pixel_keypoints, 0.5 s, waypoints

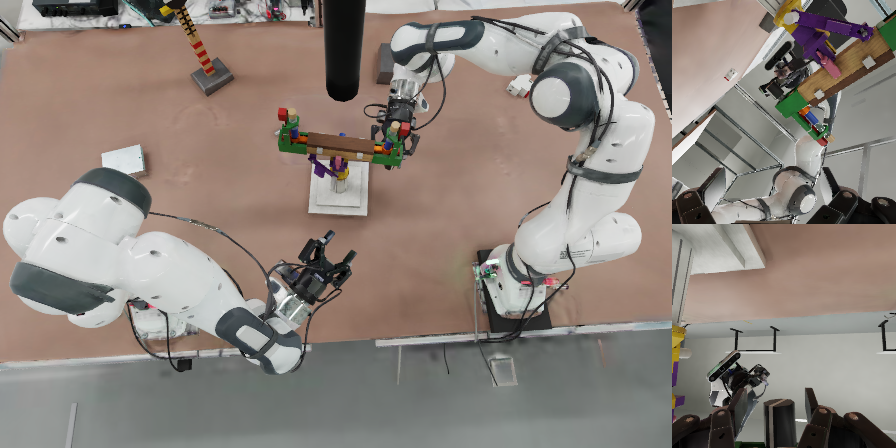R 150 -171 1051, -21 98 -3, 98 21 -2, 54. L 20 43 930, 63 -77 11, -60 -57 -55, 84. Camera 1164, 0 -29 -96

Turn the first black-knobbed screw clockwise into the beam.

R586370484544396499564428485 L478582500495508500520542500
